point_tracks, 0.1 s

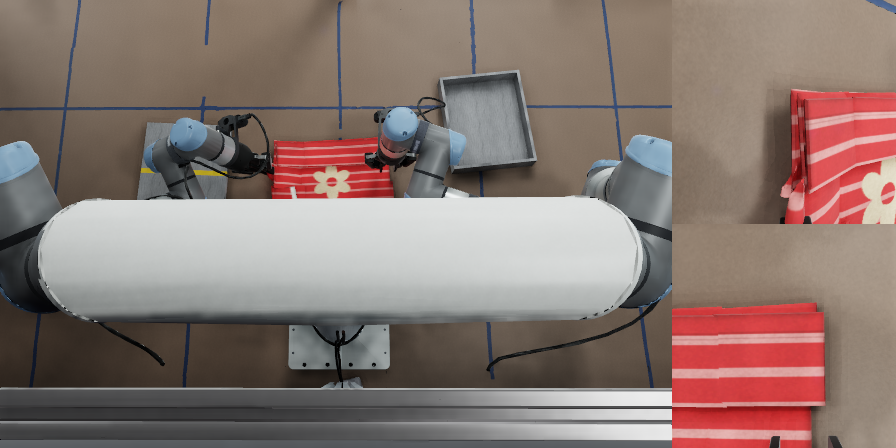R 144 -157 1651, 0 24 97, 100 -4 1, 36. L -185 -147 1641, 54 20 81, 84 -17 -52, 12. Camera 1602, -1 -24 -97
0: (391.6, 151.7, 1.535)
1: (377.8, 167.8, 1.651)
2: (398.0, 166.9, 1.652)
10: (239.3, 157.7, 1.543)
11: (273.3, 169.3, 1.633)
12: (264.3, 171.7, 1.649)

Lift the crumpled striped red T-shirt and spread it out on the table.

0: (392.0, 152.5, 1.540)
1: (378.5, 168.5, 1.656)
2: (398.3, 167.7, 1.656)
10: (239.3, 157.7, 1.544)
11: (271.6, 169.7, 1.636)
12: (265.9, 171.3, 1.646)
